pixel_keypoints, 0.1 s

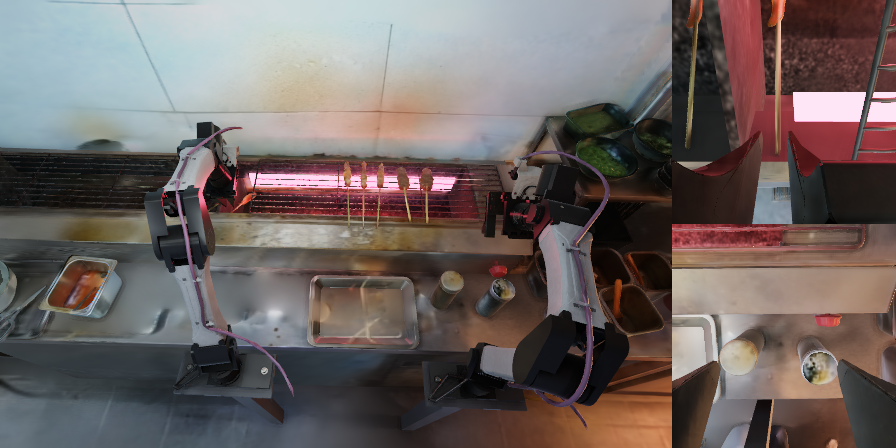R 399 11 858, 2 -8 100, 100 3 -1, 87. L -308 -64 1036, 1 26 96, 100 3 -2, 19. Camera 1063, 0 -56 -83

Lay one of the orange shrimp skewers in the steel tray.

R692515500641506500689508500 L384453529405478524390477524
